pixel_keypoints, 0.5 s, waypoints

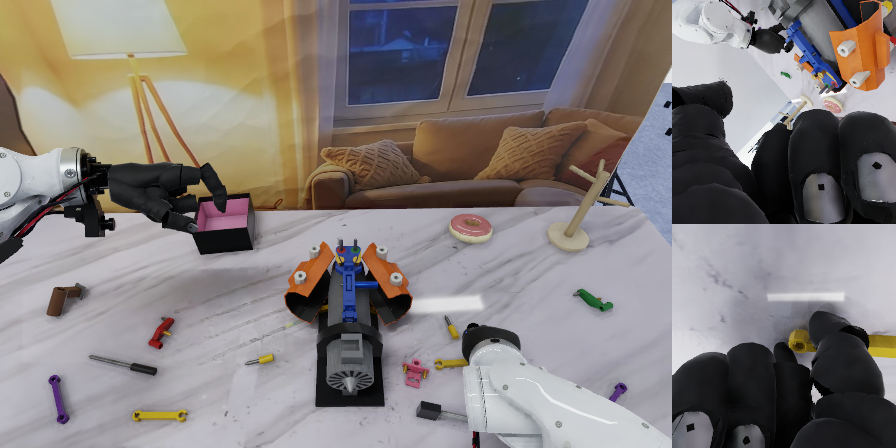R 267 255 722, 3 71 71, -66 54 -52, 27, tips -56 -112 190, -45 -148 201, -50 -116 104, -25 -109 113, -14 -106 108. L -187 -10 551, 81 58 -10, 44 -48 76, 42, tips -27 111 211, -14 155 213, -23 116 122, -2 109 119, 11 106 111. Camera 703, -2 -71 -70

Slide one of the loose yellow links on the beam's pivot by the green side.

R657654509643698499638710518t505495499i505510494r500500500 L304417500384473503351506496t501501500i500499500
